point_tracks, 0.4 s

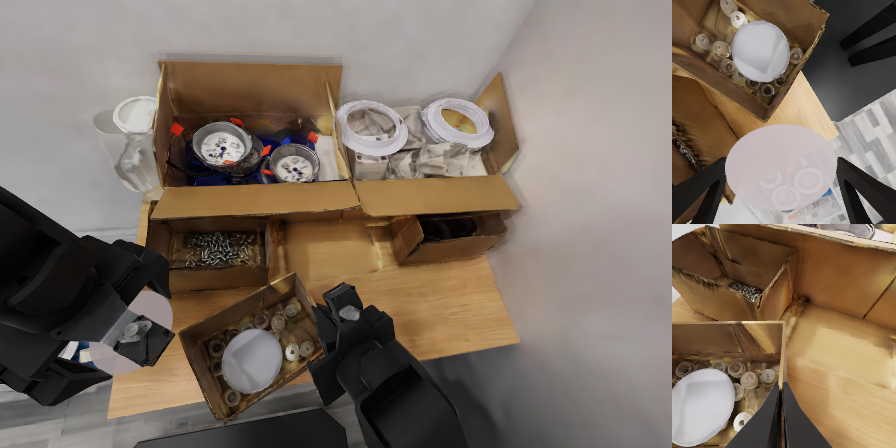R -22 116 393, -52 -35 78, 83 -42 36, 3. L -209 108 309, 8 58 81, -39 77 -51, 83. Camera 503, 14 -49 -86
0: (376.7, 383.5, 0.299)
1: (311.7, 317.6, 0.388)
2: (326.6, 308.4, 0.397)
10: (24.9, 279.6, 0.212)
11: (91.4, 381.9, 0.283)
12: (166.1, 285.9, 0.335)

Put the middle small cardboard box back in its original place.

0: (381.9, 382.1, 0.294)
1: (314.8, 315.5, 0.383)
2: (328.0, 307.4, 0.391)
10: (24.6, 279.9, 0.211)
11: (93.2, 379.7, 0.284)
12: (164.7, 287.5, 0.334)
